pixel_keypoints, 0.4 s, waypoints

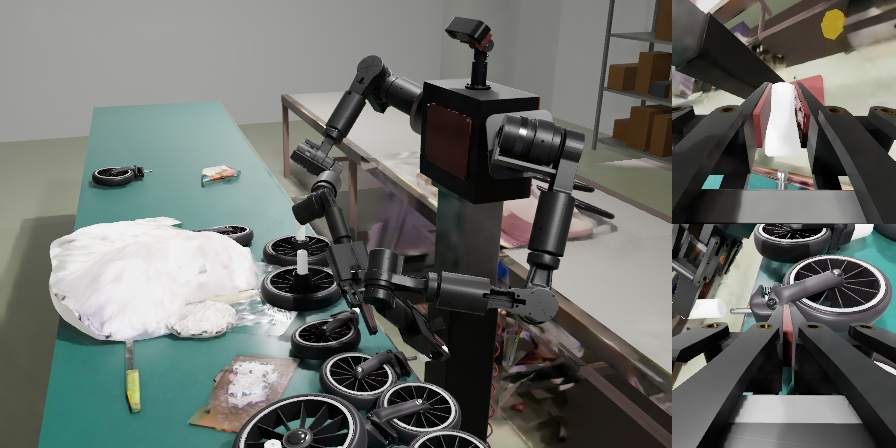R 84 241 1692, 29 85 -45, -93 13 -35, 0. L 248 296 1706, 47 42 78, 30 75 -59, 21. Camera 897, 0 -94 -34

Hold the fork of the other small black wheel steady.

R521585500541652499533654499 L584667501606699502601681499
